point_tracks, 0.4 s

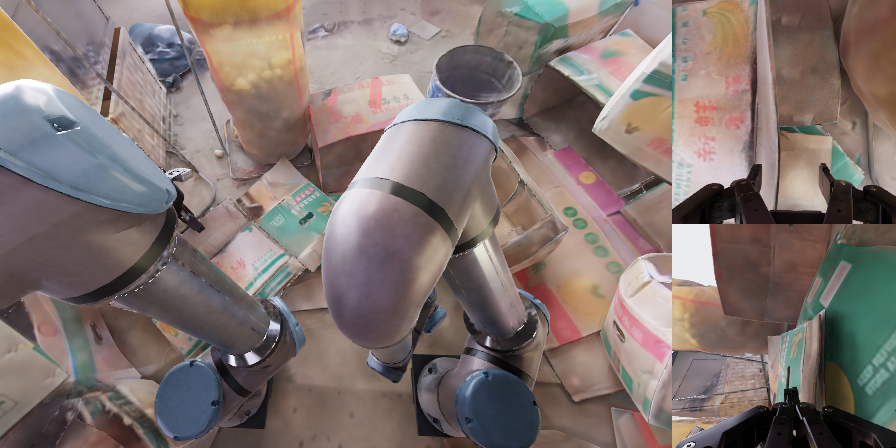R 47 70 842, -62 -54 58, 22 59 78, 0. L -424 -4 823, 10 49 87, -73 -56 39, 60. Camera 938, -2 -43 -90
0: (379.0, 271.4, 0.772)
1: (350.8, 244.9, 0.834)
2: (352.0, 248.3, 0.849)
10: (169.9, 200.3, 0.718)
11: (187.9, 215.4, 0.838)
12: (201.9, 230.3, 0.807)

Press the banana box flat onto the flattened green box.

0: (379.0, 271.4, 0.772)
1: (350.8, 244.9, 0.834)
2: (351.9, 248.3, 0.849)
10: (192.6, 191.0, 0.785)
11: (198.9, 198.7, 0.904)
12: (215.1, 214.9, 0.892)
